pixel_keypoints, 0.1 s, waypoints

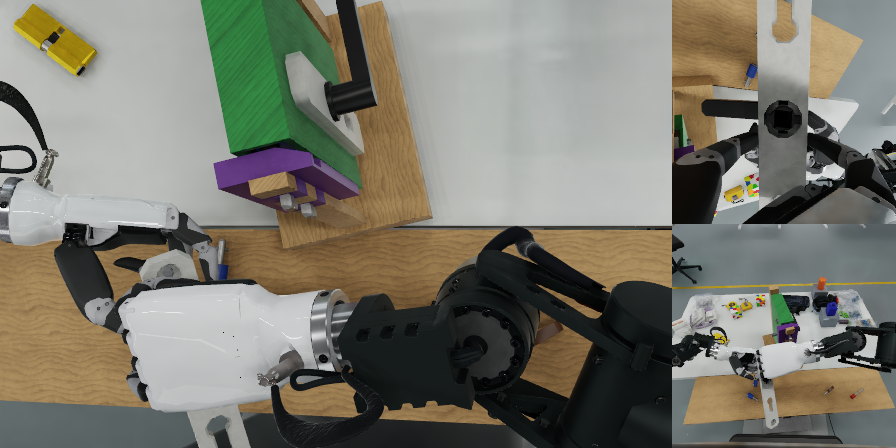R -110 87 630, -31 -6 95, -90 34 -27, 37, tips -3 107 205, -4 164 212, -13 120 143, -34 125 144, -52 130 146. L -125 71 673, 56 78 -27, 83 -53 19, 49, tips 11 101 207, 12 170 214, 20 119 144, 41 125 145, 59 131 146. Camera 859, -21 -8 -97

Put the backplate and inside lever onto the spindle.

R395775436347692428321709439t500500500i500500500 L266500520377618501294698491m500500500
